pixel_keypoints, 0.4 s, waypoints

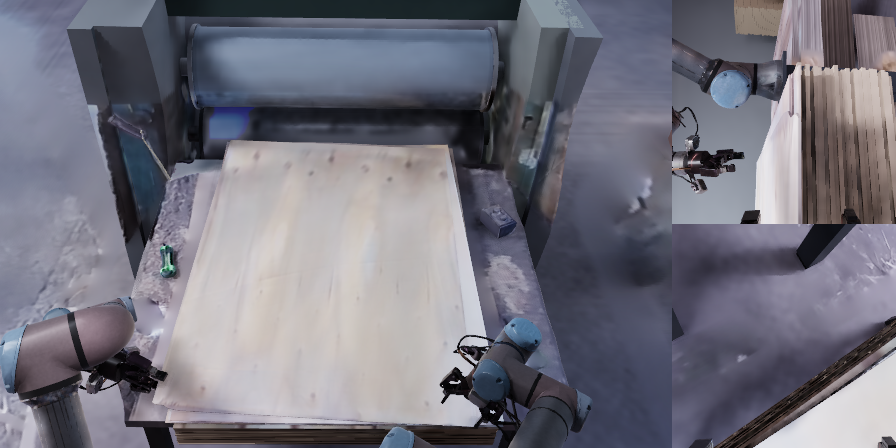R 295 449 1534, -32 71 62, -81 -55 22, 88. L -447 408 1657, 95 29 -13, -13 74 66, 47. Camera 1494, 1 -75 -66

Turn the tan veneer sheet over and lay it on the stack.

R635719504603763507588729495 L287711498329737488328730507
